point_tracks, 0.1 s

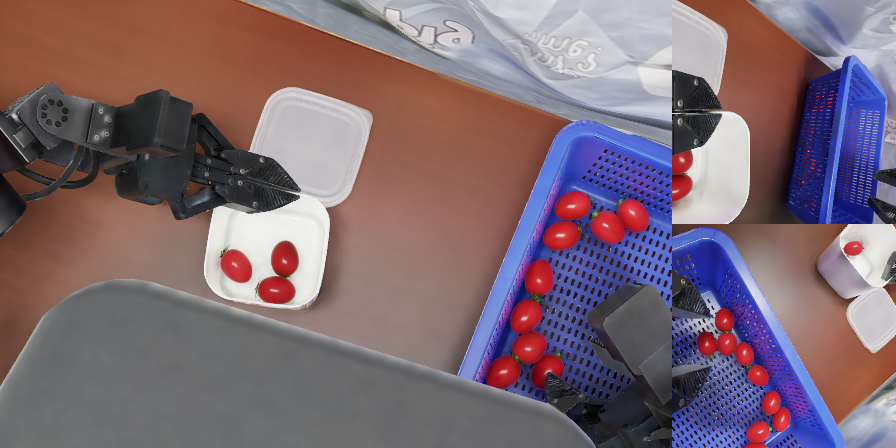R 215 129 914, -24 -12 96, 81 -58 13, 43. L -53 -31 1010, 80 22 55, -14 97 -18, 2. Camera 1081, 0 -16 -99
0: (654.3, 411.2, 0.798)
1: (553.0, 392.0, 0.910)
2: (608.7, 349.2, 0.918)
10: (171.7, 160.9, 0.944)
11: (280.0, 203.2, 1.008)
12: (283.5, 180.9, 1.012)

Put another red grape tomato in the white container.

0: (654.1, 411.8, 0.800)
1: (552.9, 393.5, 0.911)
2: (608.5, 350.3, 0.919)
10: (171.7, 160.7, 0.944)
11: (280.1, 201.9, 1.009)
12: (283.2, 182.0, 1.012)
